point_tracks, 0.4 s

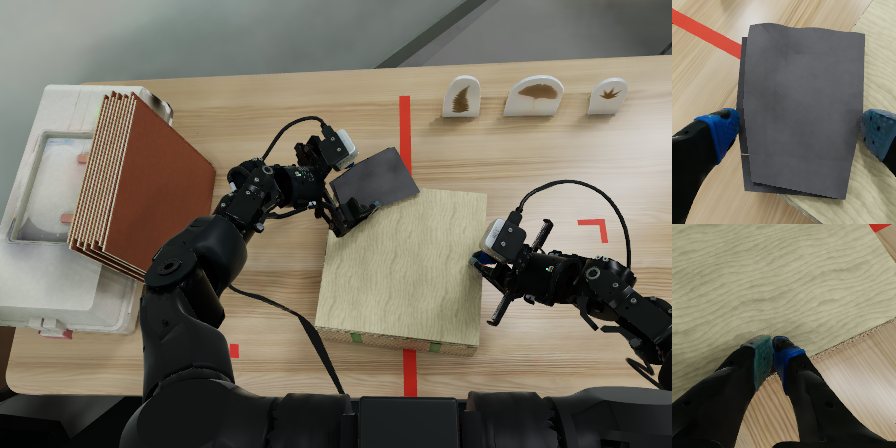R 202 53 858, -58 -12 81, 53 -81 26, 0. L 41 -61 920, 76 -8 64, 44 79 -43, 83. Camera 928, -11 -37 -92
0: (545.8, 276.2, 0.761)
1: (471.5, 265.8, 0.856)
2: (478.0, 254.6, 0.861)
10: (300.3, 187.5, 0.843)
11: (377.5, 210.4, 0.898)
12: (347.1, 160.4, 0.942)

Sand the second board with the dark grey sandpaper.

0: (546.0, 280.7, 0.764)
1: (473.1, 272.1, 0.861)
2: (479.4, 260.8, 0.866)
10: (280.1, 185.8, 0.846)
11: (351.9, 200.8, 0.911)
12: (331.8, 167.2, 0.941)
